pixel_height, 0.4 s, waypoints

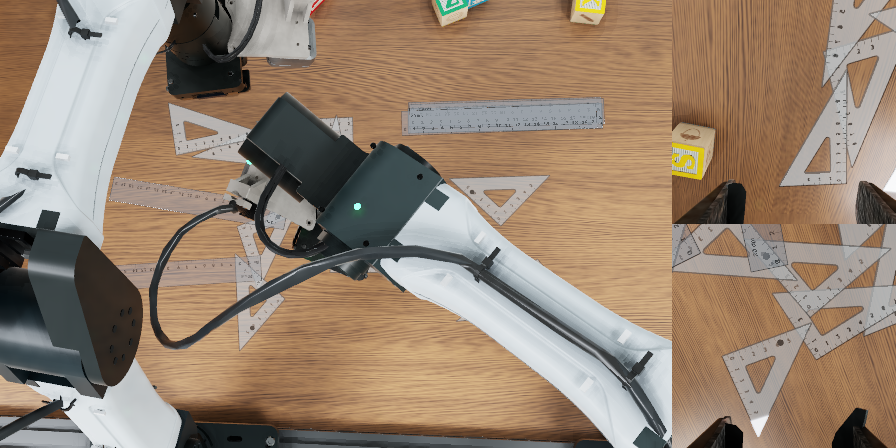R -79 731 107, -23 97 11, 38 -2 92, 46. L -187 721 253, 1 100 1, 9 1 -100, 47. Camera 851, -11 99 13, 99 11 0

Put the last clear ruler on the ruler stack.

R201191129502478498501 L090059140499504501501
